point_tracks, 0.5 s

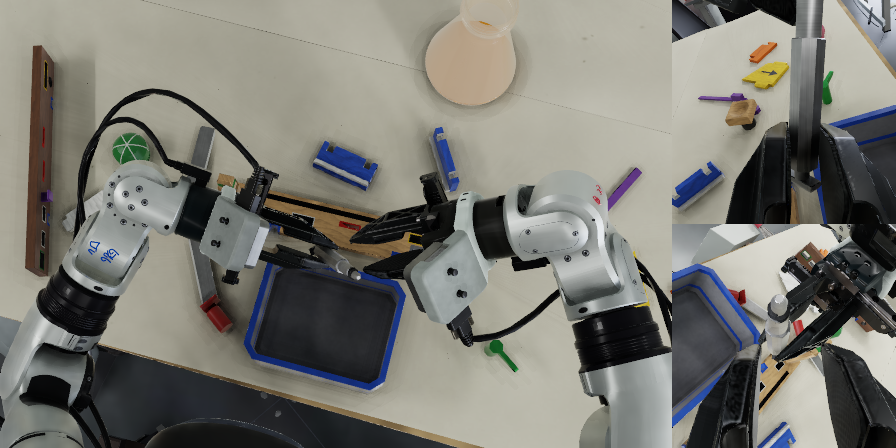R 29 24 728, -86 18 47, -39 -84 -39, 27. L -12 26 778, 92 33 19, -36 93 10, 12. Camera 918, 0 -25 -97
0: (504.9, 226.9, 0.671)
1: (380.1, 274.8, 0.737)
2: (359.4, 229.6, 0.719)
10: (196.3, 208.0, 0.755)
11: (316.3, 269.4, 0.779)
12: (329.0, 236.3, 0.776)

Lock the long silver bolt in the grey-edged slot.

0: (508.9, 227.4, 0.671)
1: (382.3, 273.2, 0.736)
2: (362.7, 227.2, 0.718)
10: (192.9, 205.0, 0.753)
11: (316.8, 258.4, 0.776)
12: (324.3, 237.7, 0.774)
